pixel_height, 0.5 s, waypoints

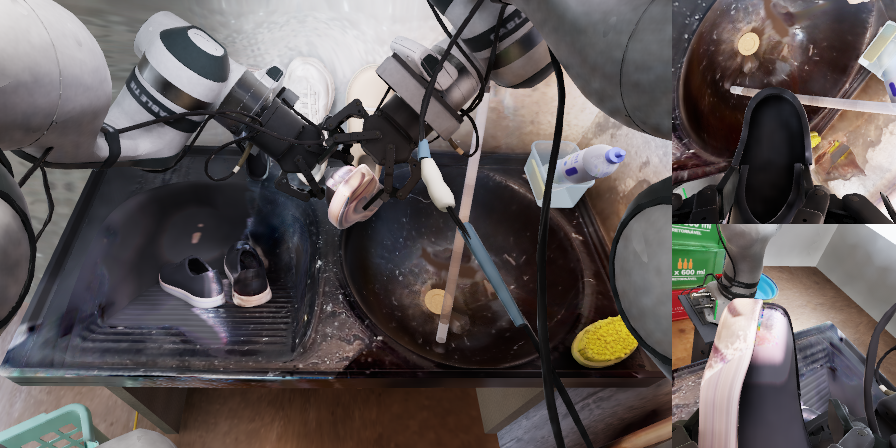R 15 462 421, -69 54 -48, -71 -38 59, 89. L 27 517 474, 77 58 -26, 62 -60 51, 54. Camera 707, 2 79 61, 100 -2 0

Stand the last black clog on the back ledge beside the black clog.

R349181254502502499499 L346186190499500500460
